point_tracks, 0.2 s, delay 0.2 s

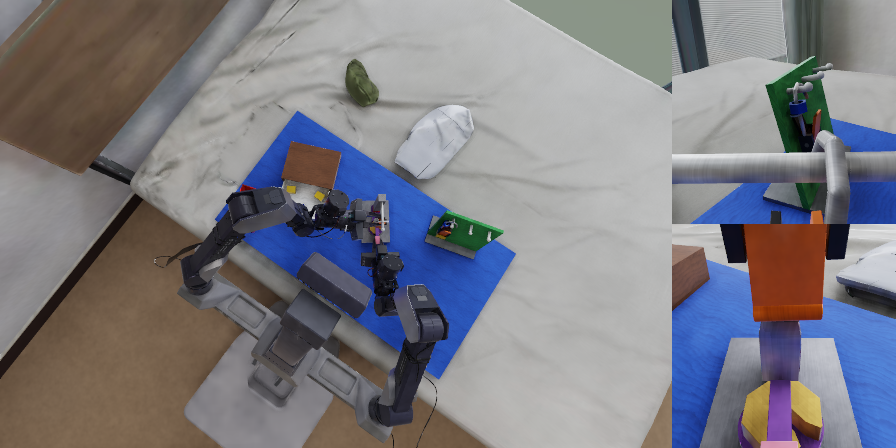R 138 60 1118, -1 -68 73, 100 -2 -1, 14. L 132 -9 1021, 93 4 36, 2 99 -15, 18. Camera 1204, -1 -16 -99
0: (381.3, 270.0, 1.030)
1: (372.4, 242.0, 1.118)
2: (382.6, 241.8, 1.118)
10: (343.0, 219.2, 0.978)
11: (379.6, 227.1, 1.018)
12: (379.1, 214.7, 1.024)

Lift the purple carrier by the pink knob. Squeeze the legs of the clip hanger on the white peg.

0: (382.1, 269.9, 1.010)
1: (375.1, 241.2, 1.098)
2: (381.2, 241.1, 1.098)
10: (343.5, 219.5, 0.980)
11: (380.0, 224.3, 1.022)
12: (379.7, 217.9, 1.025)
